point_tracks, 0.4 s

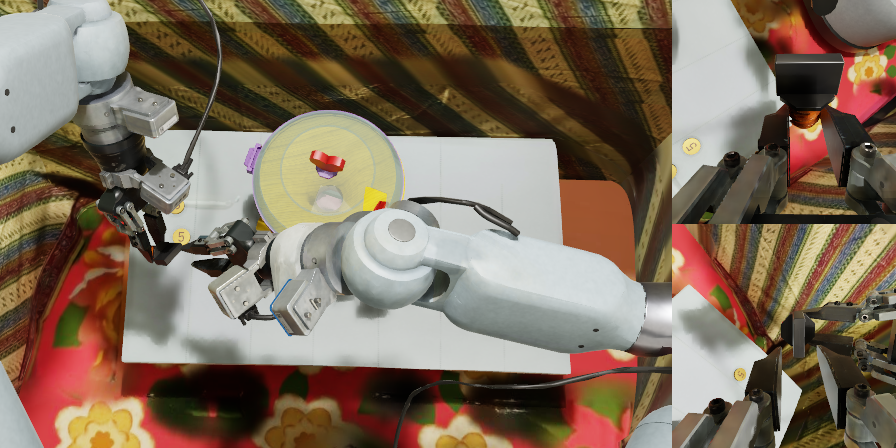R -171 39 1025, -76 1 65, -43 -76 -49, 25. L -228 34 1070, 11 74 66, -49 62 -61, 20. Camera 1316, 0 -27 -96
0: (264.1, 258.1, 0.948)
1: (202.8, 269.7, 1.036)
2: (183.9, 242.2, 1.014)
10: (128.0, 176.2, 0.991)
11: (144.3, 261.2, 1.058)
12: (164.2, 241.0, 1.083)

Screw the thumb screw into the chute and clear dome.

0: (260.4, 257.8, 0.952)
1: (199.7, 269.4, 1.041)
2: (181.0, 242.1, 1.019)
10: (128.3, 176.5, 0.991)
11: (148.6, 257.5, 1.063)
12: (160.8, 245.0, 1.078)
